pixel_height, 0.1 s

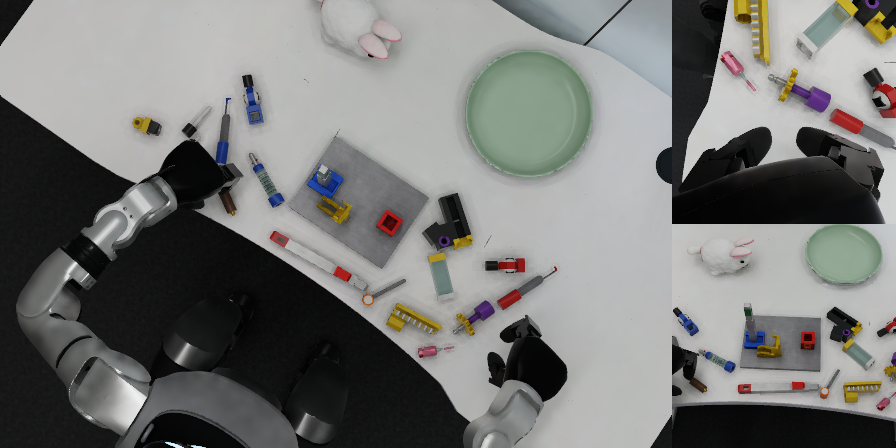R 245 1323 -88, -29 94 18, 51 -1 86, 21, tips -10 61 133, -11 90 131, -47 33 64. L -195 1355 145, 5 99 -16, 87 4 49, 23, tips 5 66 124, 7 96 130, 44 39 55. Camera 1392, 0 100 7, 100 0 0

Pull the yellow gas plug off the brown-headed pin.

R502348069500500500498t500500500i500500500 L212191039501501496506t500501500i500500500
